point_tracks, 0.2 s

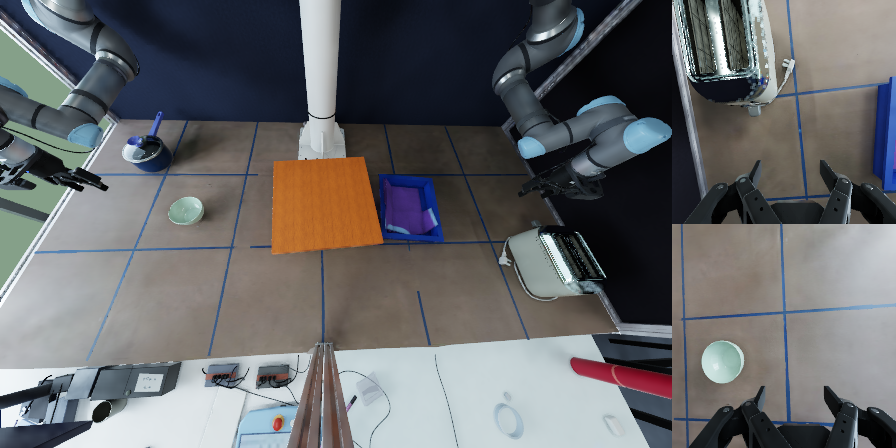R -876 -125 683, 1 40 92, -100 1 1, 87. L 786 -112 760, -1 39 92, -100 -8 2, 88. Camera 815, 5 -41 -91
0: (48.1, 167.4, 0.573)
1: (109.4, 189.6, 0.682)
2: (80.5, 189.8, 0.684)
10: (563.7, 178.1, 0.650)
11: (516.7, 195.2, 0.762)
12: (543.9, 197.2, 0.759)

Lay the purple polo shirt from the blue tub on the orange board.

10: (552.7, 185.8, 0.647)
11: (507.8, 197.6, 0.769)
12: (537.2, 205.6, 0.750)
